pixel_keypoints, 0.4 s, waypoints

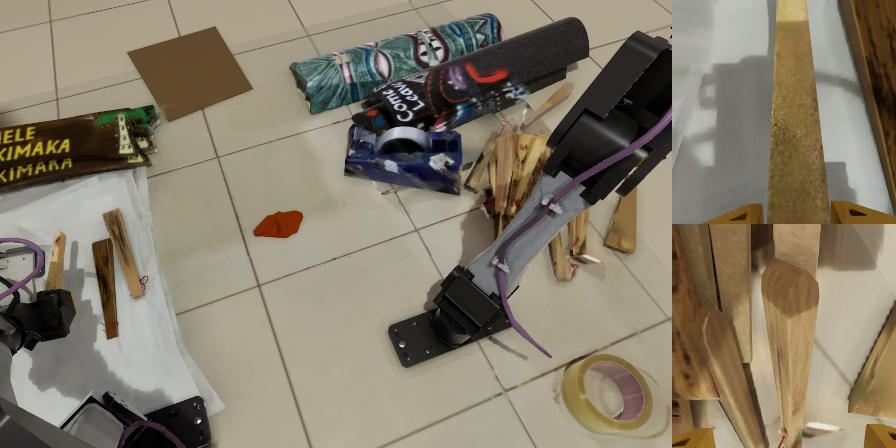R 455 -112 711, -1 50 87, 97 22 -11, 47. L -436 123 662, -15 -11 98, 97 -18 13, 19. Camera 697, -1 -50 -86

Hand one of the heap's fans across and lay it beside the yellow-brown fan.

R825318500755392502800404500 L180666513235623509223627515
